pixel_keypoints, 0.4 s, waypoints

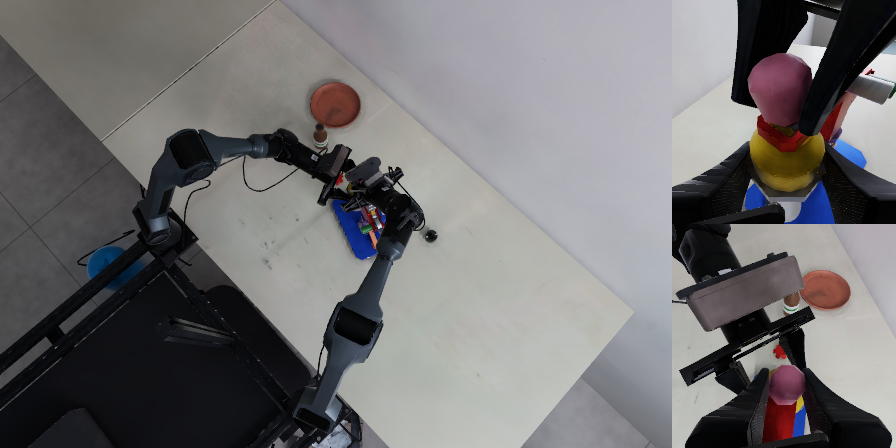R 57 -106 1214, -39 -38 84, 83 -55 14, 29. L 56 -88 1276, 84 47 26, -42 88 -24, 56. Camera 1337, 0 -27 -96

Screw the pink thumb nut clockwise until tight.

R539465498515440500531431498 L482414499520458503525440495
